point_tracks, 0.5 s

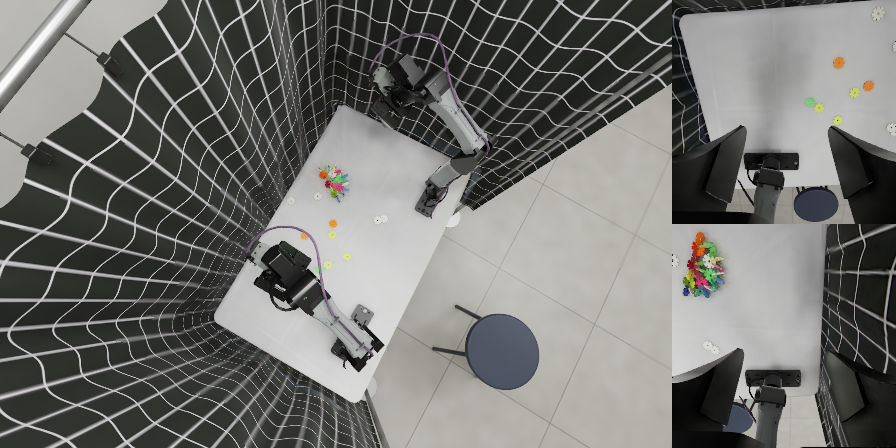R 180 -359 1184, -40 -5 92, 53 -83 18, 87. L -146 142 1063, -44 -9 89, 53 -83 18, 87. Camera 1385, 1 -21 -98
0: (413.4, 103.8, 1.074)
1: (383.1, 125.9, 1.174)
2: (399.7, 100.4, 1.193)
10: (300.6, 282.4, 0.956)
11: (296.0, 257.3, 1.072)
12: (275.6, 288.7, 1.053)

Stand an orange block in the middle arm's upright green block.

0: (402.4, 115.2, 1.120)
1: (373.9, 138.7, 1.212)
2: (383.0, 112.1, 1.234)
10: (300.7, 278.8, 1.008)
11: (299.6, 248.2, 1.112)
12: (276.1, 272.8, 1.108)
